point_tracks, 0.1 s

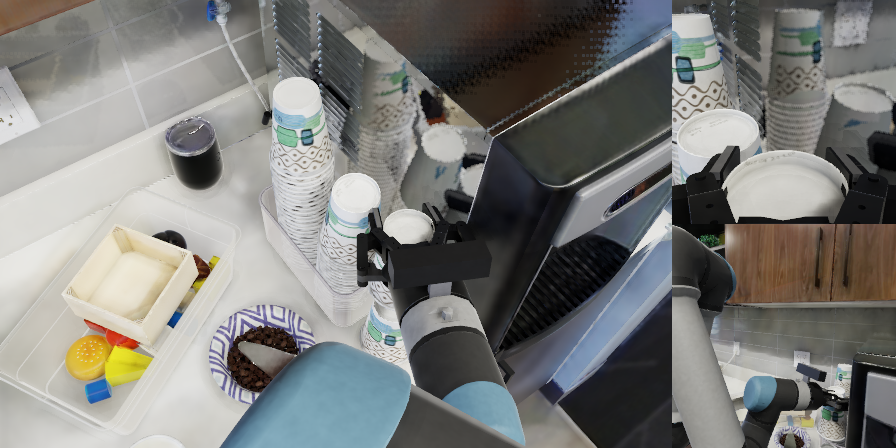R 78 -7 738, -14 -65 75, 99 -12 8, 52. Camera 895, 0 -56 -83
0: (428.8, 293.9, 0.648)
1: (372.4, 222.0, 0.735)
2: (433.8, 214.5, 0.741)

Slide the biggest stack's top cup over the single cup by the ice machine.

0: (425.8, 306.1, 0.671)
1: (371.4, 235.3, 0.758)
2: (430.8, 228.0, 0.764)
